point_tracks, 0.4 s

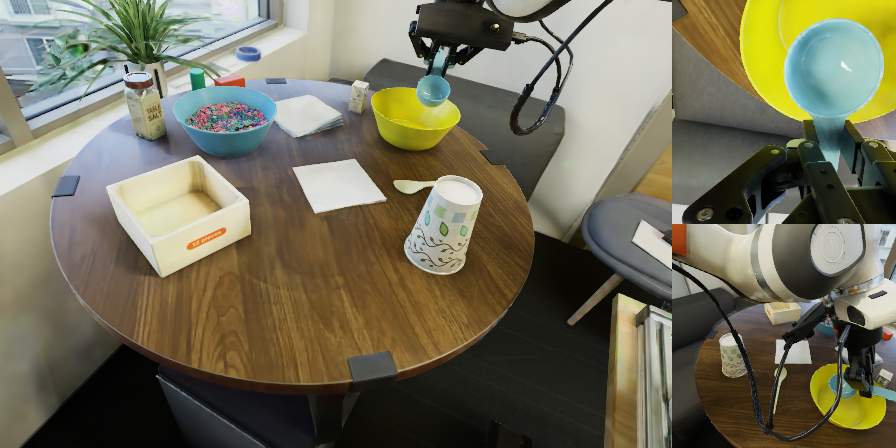R 189 -290 742, -1 40 92, -98 -20 8, 22. Camera 400, 10 -74 -67
0: (455.0, 13.1, 0.633)
1: (447.9, 71.8, 0.741)
2: (425.5, 68.0, 0.744)

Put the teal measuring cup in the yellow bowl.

0: (447.6, 41.5, 0.659)
1: (436.2, 93.2, 0.768)
2: (425.9, 91.5, 0.770)
